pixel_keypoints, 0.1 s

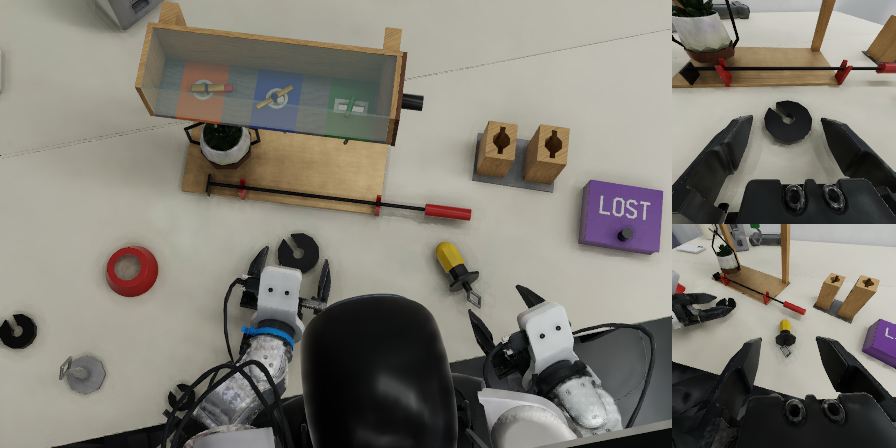R 190 97 988, -41 -63 66, 89 -43 13, 59. L -52 47 1093, 18 -74 65, 98 20 -5, 73. Camera 1085, 0 -27 -96

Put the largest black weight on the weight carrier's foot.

R719738500630647500691600500 L442661507498560506426538507
